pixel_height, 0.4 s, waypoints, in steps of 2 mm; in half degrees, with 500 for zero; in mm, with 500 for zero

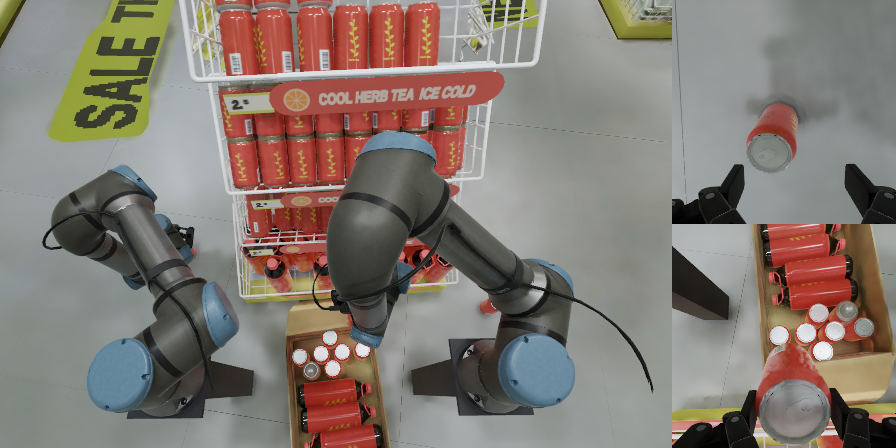R 65 1134 237, 7 96 -26, -100 6 -4, 65. L -659 1402 541, -17 98 8, 3 9 -100, 88. Camera 1564, 0 91 42, 100 0 0

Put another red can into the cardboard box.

R316326170514492508481 L177243076493473480499
